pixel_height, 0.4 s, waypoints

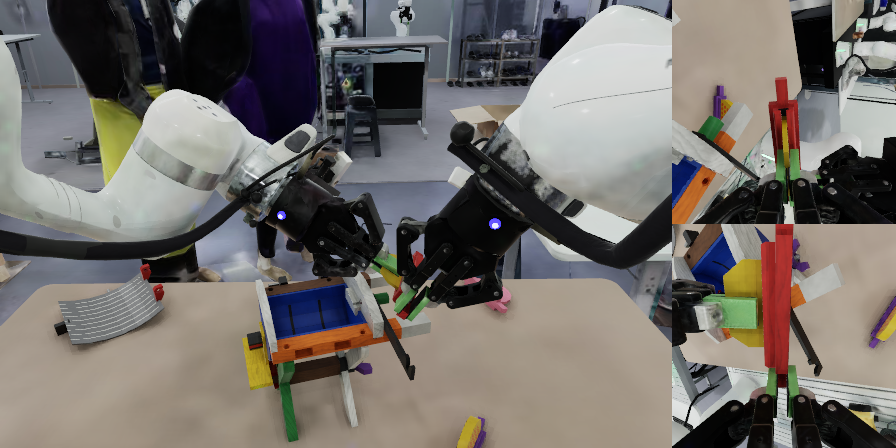R 76 326 464, -51 85 13, 82 53 -23, 11. L 62 320 530, 83 51 -24, 49 -86 -15, 4. Camera 567, -1 44 90, 100 2 0

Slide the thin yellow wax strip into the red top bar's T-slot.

R408305241499501499489 L390271247501500499496
